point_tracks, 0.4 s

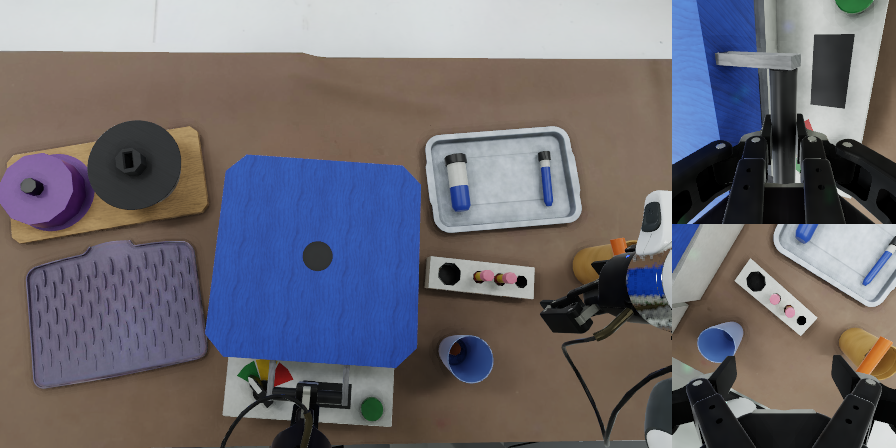R 316 87 579, -2 16 99, 83 -55 11, 87. L -40 249 630, 1 -21 98, -8 97 21, 20. Camera 851, 2 -16 -99
0: (634.0, 287.4, 0.461)
1: (540.1, 311.4, 0.573)
2: (601.4, 266.2, 0.585)
10: (301.5, 454.3, 0.513)
11: (307.5, 406.3, 0.634)
12: (309.3, 382.0, 0.626)

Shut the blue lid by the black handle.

0: (633.9, 287.4, 0.461)
1: (540.1, 311.3, 0.573)
2: (601.2, 266.2, 0.585)
10: (301.2, 448.8, 0.525)
11: (306.9, 401.1, 0.645)
12: (307.7, 388.6, 0.642)
